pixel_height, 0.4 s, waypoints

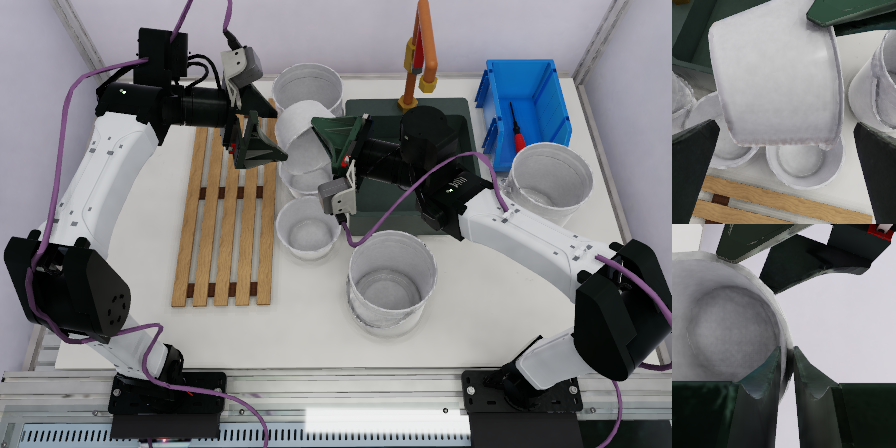R -37 618 508, -94 7 33, -5 -100 8, 7. L -103 641 519, 92 35 19, 23 -6 -97, 87. Camera 943, -1 88 48, 100 1 0

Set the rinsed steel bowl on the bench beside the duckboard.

R317128325500500500493 L284132291499495503501
